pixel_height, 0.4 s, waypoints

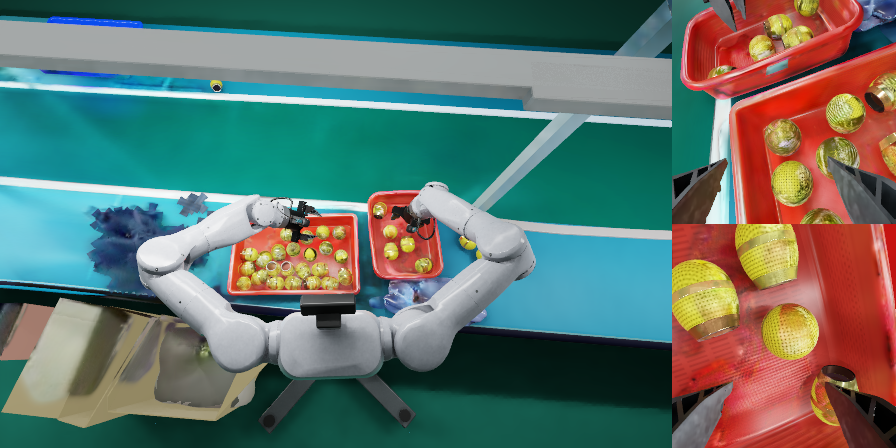R 235 1205 442, -26 96 8, -93 -27 23, 64. L -77 1149 407, 69 72 8, -19 29 -94, 68. Camera 1310, -1 94 34, 100 1 0

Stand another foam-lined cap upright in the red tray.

R389206105506522514501 L317226161500500500499
